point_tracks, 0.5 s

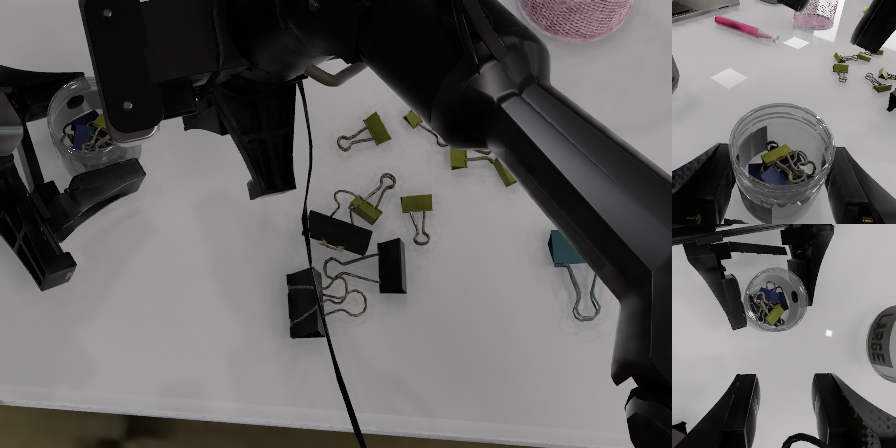R -80 -86 826, -42 12 90, -23 -97 3, 30. L -149 -54 888, 76 -29 57, 52 81 -28, 49. Camera 853, 5 -33 -94
0: (276.8, 21.5, 0.718)
1: (205.4, 116.7, 0.825)
2: (185.5, 30.9, 0.827)
10: (-89.4, 190.5, 0.819)
11: (120.6, 180.9, 0.878)
12: (66.8, 91.4, 0.898)

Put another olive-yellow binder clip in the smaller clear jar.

0: (400.1, 14.5, 0.768)
1: (394.8, 134.1, 0.876)
2: (365.1, 68.8, 0.888)
10: (-89.4, 190.6, 0.819)
11: (118.3, 177.2, 0.879)
12: (68.9, 95.3, 0.897)
